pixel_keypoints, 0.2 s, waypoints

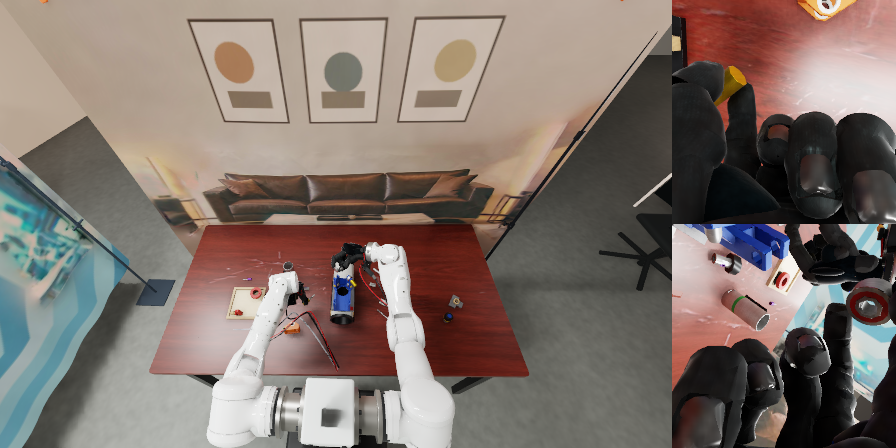R 3 188 1153, -60 71 -37, 63 13 -77, 23, tips -52 -137 167, -24 -165 159, -30 -151 102, -14 -149 95, -3 -130 70. L -130 344 1221, 61 72 32, -46 0 89, 11, tips -17 144 197, -5 154 184, -1 133 118, 2 131 100, 14 126 83. Camera 1282, -2 -63 -77

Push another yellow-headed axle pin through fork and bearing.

R517536500498567496503569504t500500500i499499501l500500500 L454583499473610484474611493t500500500i500500500r500500500l500500500
